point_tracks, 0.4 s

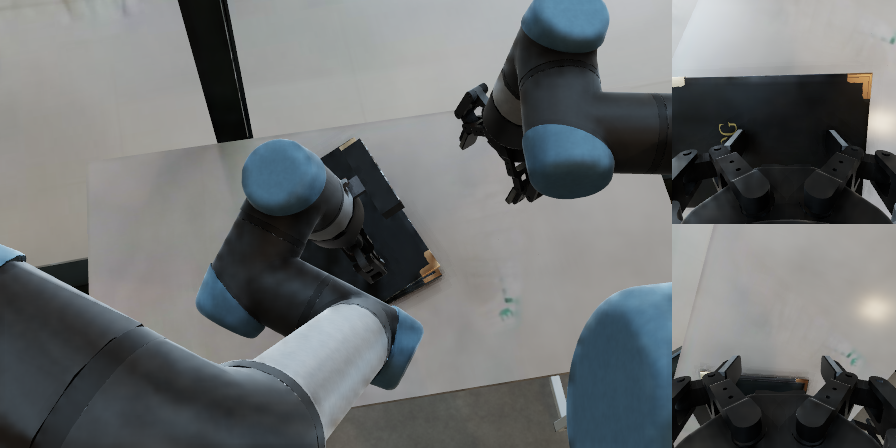R 194 -68 1020, -8 44 90, 57 76 -32, 85. L 30 17 1057, 29 22 93, 48 81 -34, 85. Camera 1029, 0 -39 -92
0: (517.6, 116.4, 0.913)
1: (464.5, 139.3, 1.037)
2: (517.3, 201.0, 1.003)
10: (331.4, 215.3, 0.946)
11: (379.0, 270.1, 1.039)
12: (339.4, 204.5, 1.075)

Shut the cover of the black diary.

0: (510.6, 116.7, 0.922)
1: (458.9, 139.1, 1.046)
2: (510.2, 200.7, 1.013)
10: (337.2, 215.5, 0.955)
11: (380.8, 271.3, 1.050)
12: (341.4, 206.2, 1.085)
